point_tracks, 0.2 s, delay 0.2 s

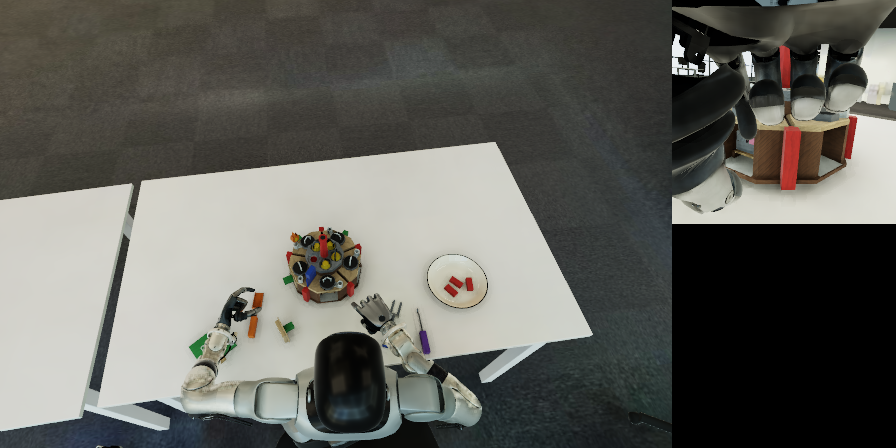R 67 251 1074, -28 24 93, 49 87 -7, 31, tips -13 -75 136, -14 -119 135, 2 -82 86, 16 -84 82, 28 -86 76. L -230 219 1093, 91 -30 28, -41 -73 55, 51, tips 13 65 139, 10 130 135, 17 82 84, 30 83 78, 44 87 71. Camera 1121, -2 -56 -83
0: (376.6, 313.1, 0.963)
1: (355.6, 305.9, 1.076)
2: (364.6, 322.2, 1.072)
3: (-0.013, -0.075, 0.136)
4: (-0.014, -0.119, 0.135)
5: (0.002, -0.082, 0.086)
6: (0.016, -0.084, 0.082)
7: (0.028, -0.086, 0.076)
10: (212.4, 316.9, 1.059)
11: (251.2, 290.8, 1.112)
12: (258.6, 312.0, 1.073)
13: (0.013, 0.065, 0.139)
14: (0.010, 0.130, 0.135)
15: (0.017, 0.082, 0.084)
16: (0.030, 0.083, 0.078)
17: (0.044, 0.087, 0.071)

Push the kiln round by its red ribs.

0: (370.9, 306.9, 0.994)
1: (348.3, 295.9, 1.104)
2: (352.9, 314.8, 1.101)
3: (-0.013, -0.076, 0.136)
10: (212.4, 316.9, 1.059)
11: (251.0, 290.5, 1.113)
12: (258.7, 312.3, 1.072)
13: (0.013, 0.065, 0.138)
